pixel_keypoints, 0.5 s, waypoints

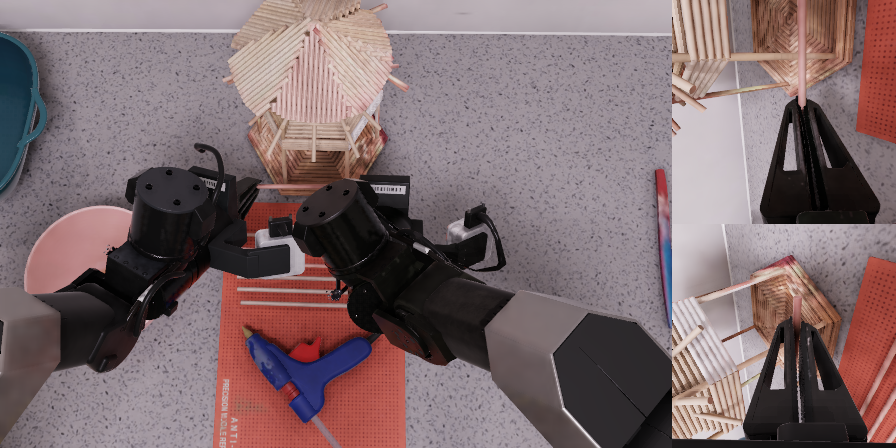R 49 -34 821, 6 -53 85, -1 85 53, 3. L -90 -37 822, 40 -48 78, -2 85 53, 3. Camera 857, 2 -30 -95

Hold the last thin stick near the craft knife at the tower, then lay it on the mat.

R554542369555421388554448386 L334525372407443387407417389
